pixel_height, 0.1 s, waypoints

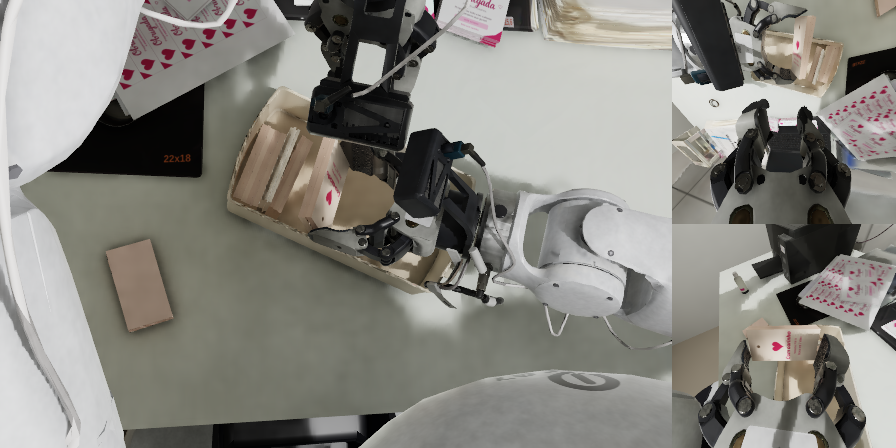R 137 721 172, -92 28 27, 32 16 93, 93. L 152 610 245, 22 94 -26, -94 27 21, 35. Camera 876, 19 96 18, 98 -20 0

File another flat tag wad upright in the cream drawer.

R399156170505501536479 L369105228499501501501
